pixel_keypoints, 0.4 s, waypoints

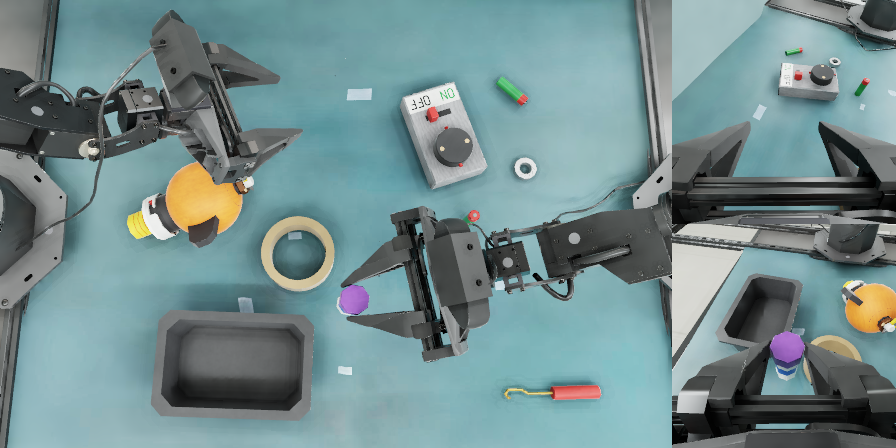R 24 79 624, -91 26 33, -21 -96 19, 31. L -66 -133 666, 84 -21 50, 38 89 -25, 67. Camera 781, 2 -20 -98

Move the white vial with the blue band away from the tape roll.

R671630508568703508561676499 L341344498457372497430276496
